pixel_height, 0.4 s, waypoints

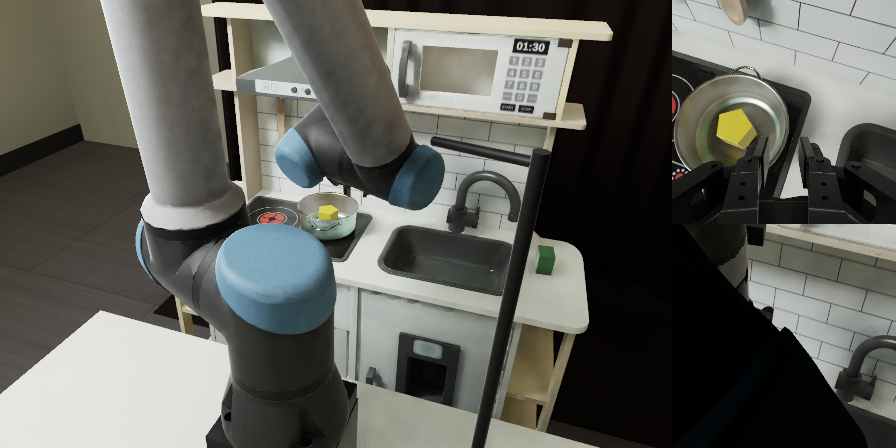R 41 409 856, 1 83 55, 100 0 -2, 23. Camera 520, 0 49 87, 100 -1 0

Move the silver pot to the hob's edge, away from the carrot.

R356205061504493501501
